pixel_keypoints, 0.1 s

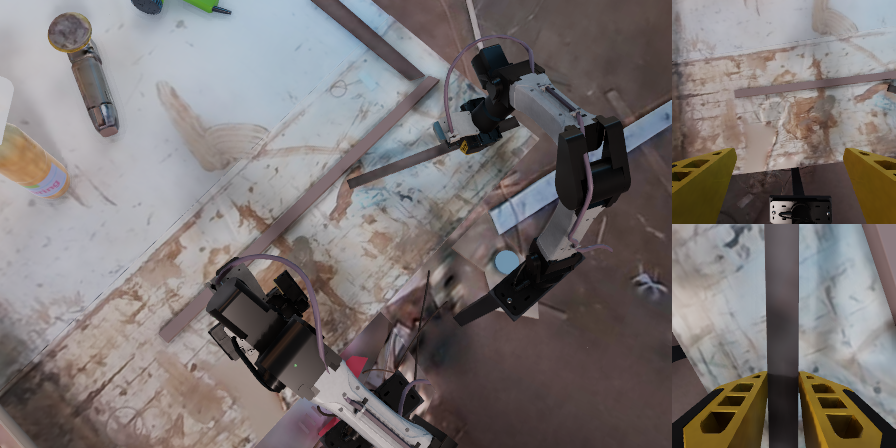R 272 -179 1304, -31 36 88, -37 -90 24, 23. L -132 131 958, -31 -14 94, 77 -61 17, 91. Camera 1276, 0 -26 -97

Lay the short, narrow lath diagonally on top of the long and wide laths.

R653332499624381502621369498 L433657500446589501389658500
